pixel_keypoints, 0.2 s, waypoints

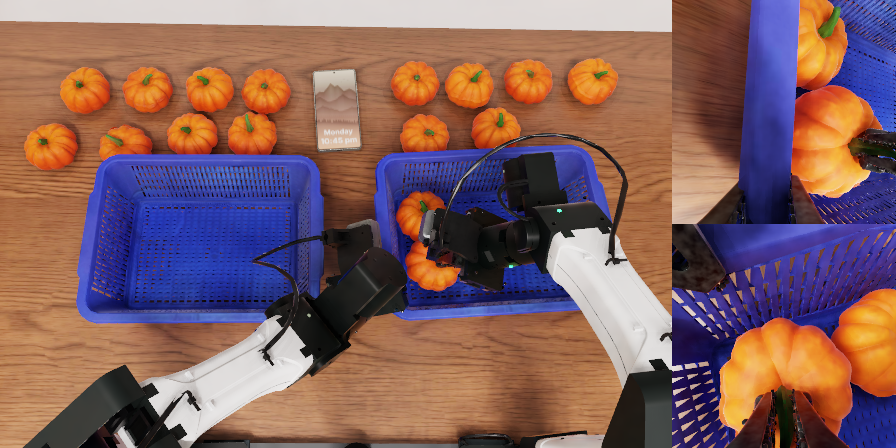R 159 49 840, -51 18 84, 18 -93 32, 6. L 77 71 831, 45 -24 86, 83 -24 -50, 17. Camera 896, 1 -35 -94

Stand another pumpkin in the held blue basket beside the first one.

R669535499606563501609544499 L518618502558572508546577497
